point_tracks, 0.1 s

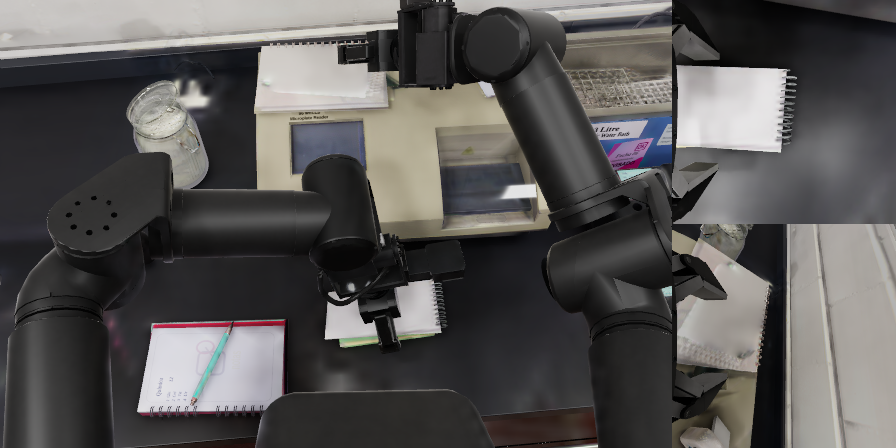R 50 -258 894, -36 -21 91, 93 -13 33, 83. L 82 145 922, 23 51 83, 10 84 -54, 106. Camera 859, -3 -55 -84
0: (405.5, 49.9, 0.784)
1: (337.5, 55.9, 0.876)
2: (399.2, 53.4, 0.911)
10: (374.2, 284.5, 0.822)
11: (394.3, 355.0, 0.887)
12: (382.1, 280.9, 0.956)

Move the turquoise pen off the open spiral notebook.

0: (405.7, 49.9, 0.784)
1: (337.9, 55.8, 0.877)
2: (398.8, 53.4, 0.911)
10: (374.1, 282.0, 0.815)
11: (394.3, 353.5, 0.880)
12: (381.9, 278.9, 0.948)
